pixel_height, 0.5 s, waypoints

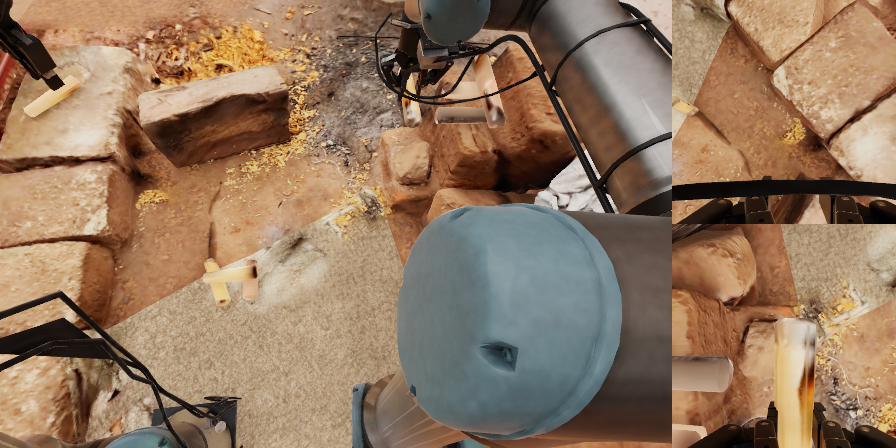R 176 461 550, 8 99 9, -100 9 -3, 29. L -496 410 493, 0 100 0, -85 0 53, 42. Camera 841, 4 89 46, 100 -5 0

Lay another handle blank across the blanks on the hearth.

R465074418505500500471 L046077431
